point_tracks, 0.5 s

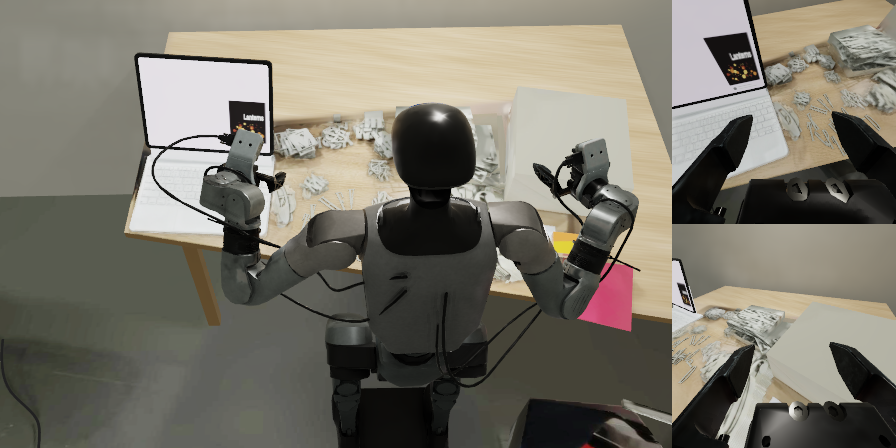R 414 -121 1347, -40 -57 72, 91 -31 26, 82. L -140 -99 1346, 32 -28 91, 93 29 -24, 82. Camera 1236, 0 -55 -83
0: (598.6, 193.9, 1.260)
1: (533.4, 167.4, 1.333)
2: (578.6, 151.8, 1.360)
10: (232.5, 185.7, 1.238)
11: (286.1, 178.6, 1.334)
12: (237.1, 163.8, 1.359)

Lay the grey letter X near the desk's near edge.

10: (257.1, 182.5, 1.255)
11: (302.3, 193.1, 1.357)
12: (266.2, 174.3, 1.380)
